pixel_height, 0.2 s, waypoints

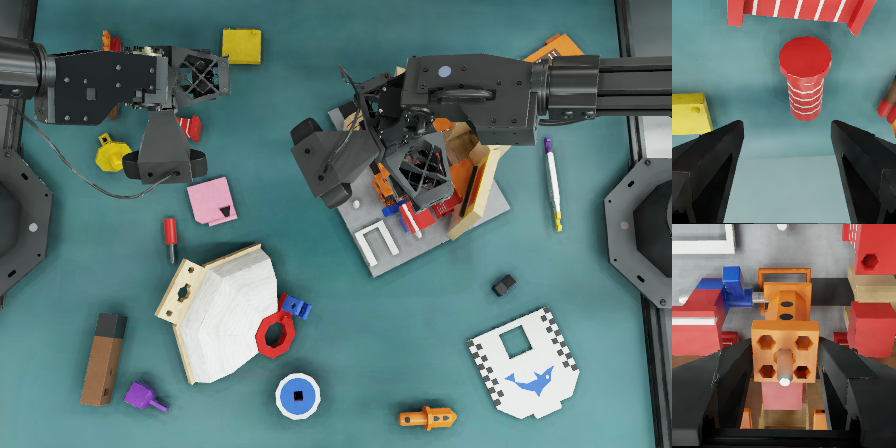R 93 687 217, 0 100 -3, -44 3 90, 33. L -194 713 349, -13 89 45, -99 -10 -8, 47. Camera 784, 3 98 21, 100 -3 0

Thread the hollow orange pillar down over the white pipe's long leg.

R397170088500500498467 L163075063498495503501
